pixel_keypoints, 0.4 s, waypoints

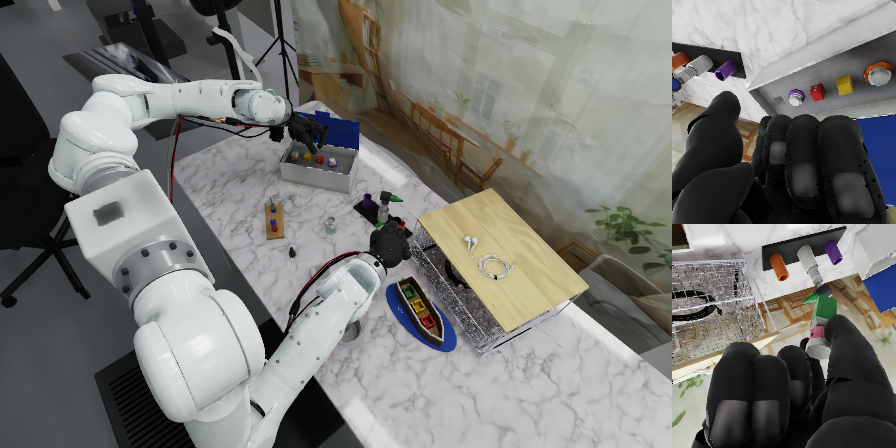R 122 16 920, -19 -52 83, -96 26 -5, 16, tips 6 -128 191, 19 -145 184, 11 -119 114, 15 -111 103, 21 -115 96. L -63 -234 1131, 41 84 35, 34 -49 80, 33, tips -31 135 201, -23 167 201, -11 118 119, -7 114 105, 2 117 92. Camera 964, 0 -60 -80

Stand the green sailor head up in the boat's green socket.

R577555483567538505560539505t500500500i500500500r500500500 L464341551475379583470395589t500500500i500500500l500500500
